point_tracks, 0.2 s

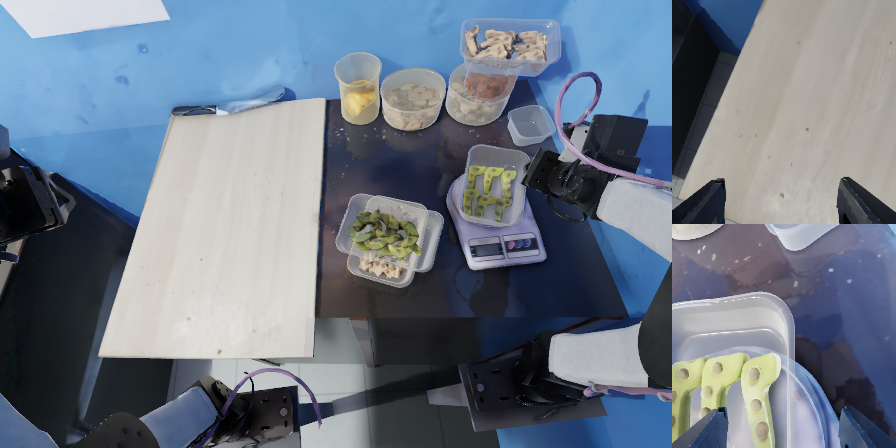R 391 -101 677, 10 -28 96, 93 36 1, 44. L -364 -20 443, -10 -9 99, 93 -35 7, 46. Camera 703, -11 -44 -89
0: (574.8, 181.5, 0.562)
1: (524.9, 165.5, 0.677)
2: (555.9, 177.4, 0.677)
10: (-46.9, 214.6, 0.324)
11: (71.5, 199.3, 0.445)
12: (19.9, 217.5, 0.441)

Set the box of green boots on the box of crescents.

0: (573.8, 182.1, 0.564)
1: (524.0, 166.2, 0.679)
2: (555.4, 178.3, 0.679)
10: (-46.6, 214.6, 0.325)
11: (71.5, 199.4, 0.445)
12: (20.5, 217.5, 0.441)
